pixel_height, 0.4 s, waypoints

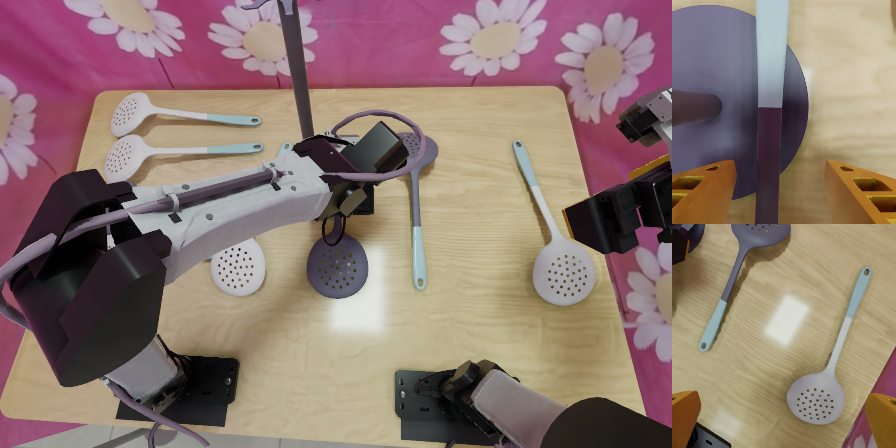R 300 357 162, -22 89 40, 89 2 46, 94. L -4 568 263, -1 92 40, 100 1 0, 50. Camera 614, -3 94 34, 100 3 0

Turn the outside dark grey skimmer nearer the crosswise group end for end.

R608195257500500500500 L341198027495502500501
